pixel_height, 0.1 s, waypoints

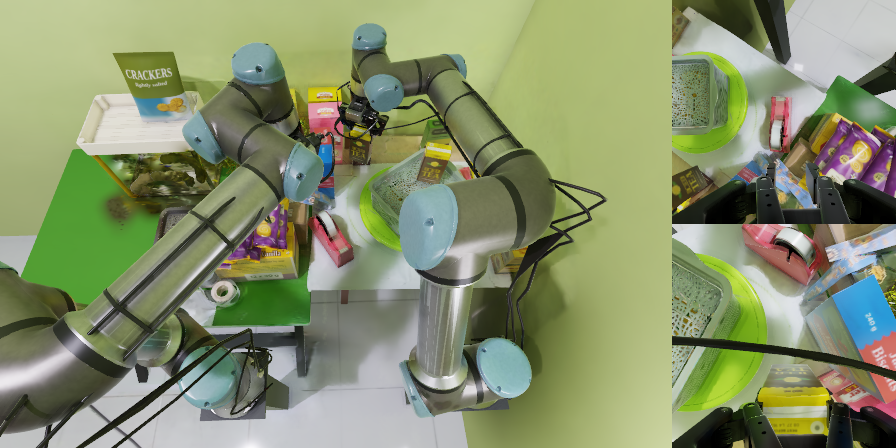R 72 797 728, 0 100 -1, -91 0 41, 56. L -87 670 494, 12 99 4, -81 12 -57, 34. Camera 1013, 0 88 48, 100 1 0

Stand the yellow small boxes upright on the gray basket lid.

R363127256501500500482 L300175344500500500501
